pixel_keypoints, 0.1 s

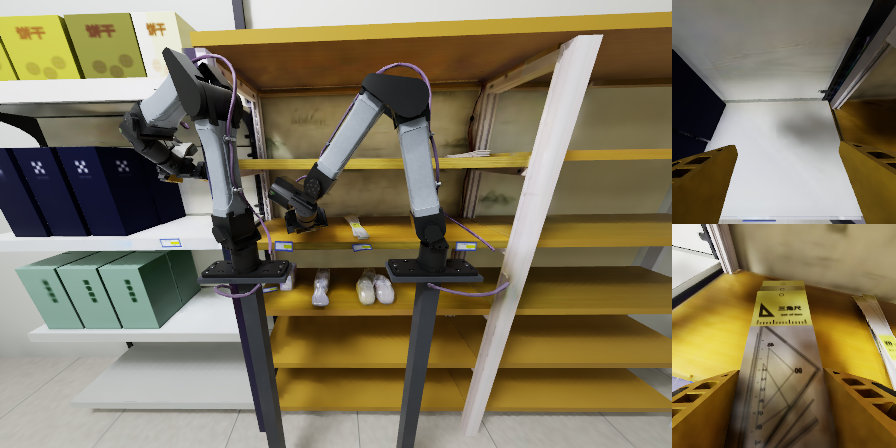R -100 2 678, -13 25 96, 96 -19 18, 74. L -504 -161 709, 2 28 96, 100 -3 -1, 93. Camera 264, -2 -95 -31

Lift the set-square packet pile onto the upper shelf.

R483475448465495442480491449 L331403500376432500342433500
